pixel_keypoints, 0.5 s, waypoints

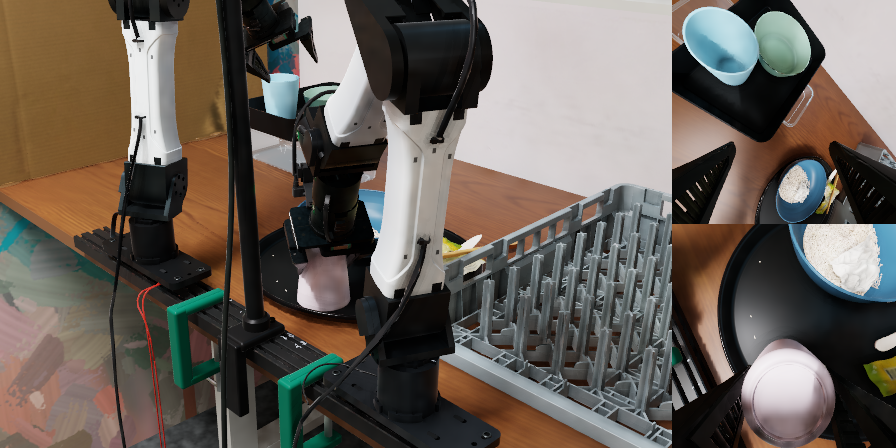R -17 54 1094, -11 62 78, 97 -11 23, 66. L -82 -287 1432, 45 61 65, 90 -31 -32, 94. Camera 546, -1 -92 -40

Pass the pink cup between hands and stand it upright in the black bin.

R497476500467561503508553497 L431221420513235394473327390
